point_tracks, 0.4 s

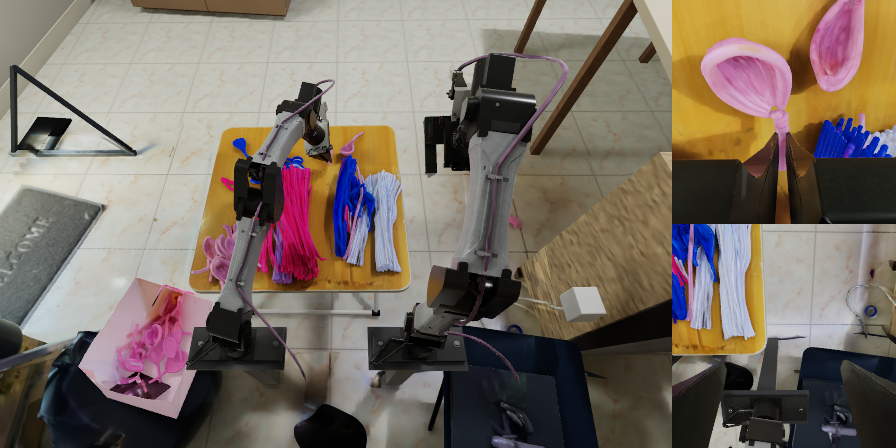R 230 -108 735, 2 1 100, 100 -2 -2, 87. L -23 -200 1119, 35 14 93, 93 -14 -34, 5. Camera 914, -2 -50 -87
0: (473.1, 158.2, 0.615)
1: (425.1, 170.1, 0.737)
2: (479.4, 169.1, 0.734)
10: (312.1, 144.3, 1.008)
11: (332.3, 156.9, 1.115)
12: (324.8, 158.5, 1.123)

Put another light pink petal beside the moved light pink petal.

0: (473.1, 158.2, 0.615)
1: (425.0, 170.0, 0.737)
2: (479.4, 169.0, 0.734)
10: (312.7, 145.5, 1.012)
11: (332.8, 158.5, 1.119)
12: (326.5, 160.0, 1.126)
